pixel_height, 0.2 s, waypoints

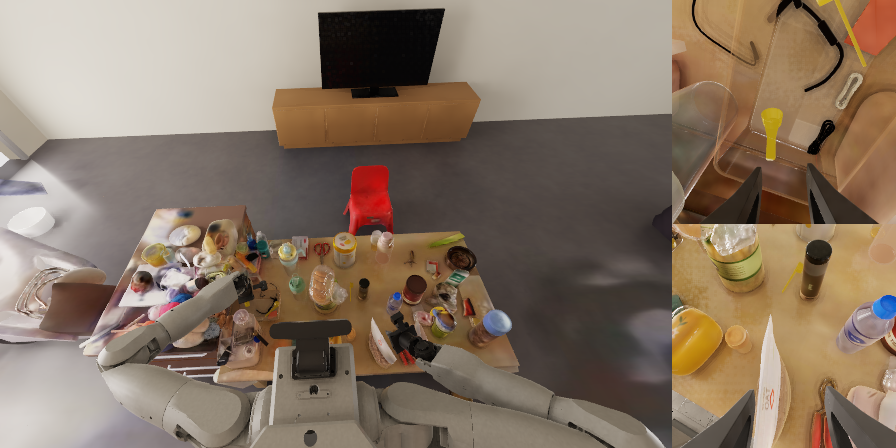R 204 1091 355, -35 71 62, 87 0 49, 45. L -455 1241 566, -10 99 12, 33 15 -93, 29. Camera 1395, -1 77 64, 100 2 0

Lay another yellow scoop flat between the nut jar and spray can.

R392330303499499501501 L245297144498500506501
